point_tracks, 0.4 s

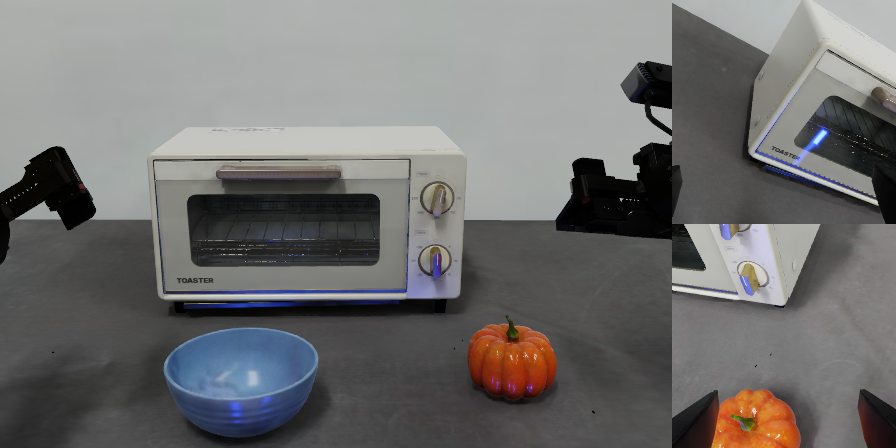R 229 1 606, -35 30 89, 93 6 35, 62. L -254 -2 588, 13 -10 99, 87 -47 -16, 88. Camera 339, 0 -96 -28
0: (707.7, 176.3, 0.500)
1: (557.0, 222.6, 0.591)
2: (630.6, 228.0, 0.620)
10: (-56.9, 238.0, 0.470)
11: (91.3, 191.7, 0.579)
12: (-8.4, 251.0, 0.597)

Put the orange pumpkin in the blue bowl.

0: (635.3, 143.3, 0.533)
1: (535.3, 247.2, 0.603)
2: (583.8, 241.4, 0.627)
